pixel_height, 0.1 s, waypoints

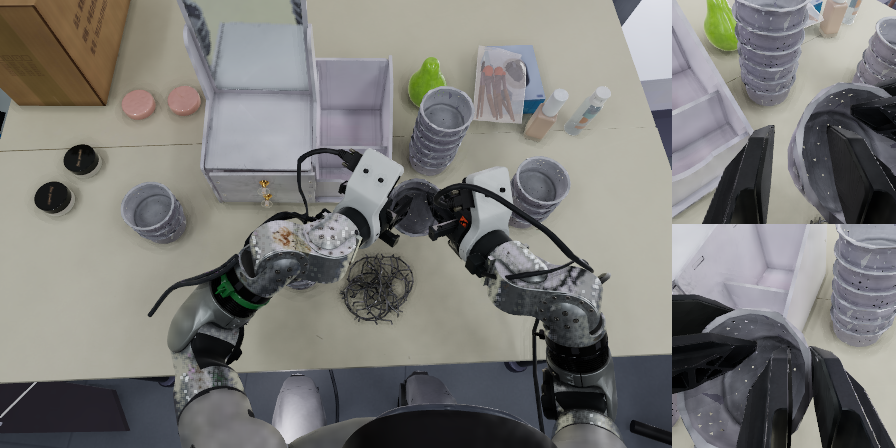R 133 553 257, -40 44 81, 92 18 36, 10. L 84 555 265, 60 47 65, 77 -11 -63, 29. Camera 694, 0 93 37, 100 0 0

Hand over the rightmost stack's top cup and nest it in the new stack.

R437196141499500500490 L399191140501501499471
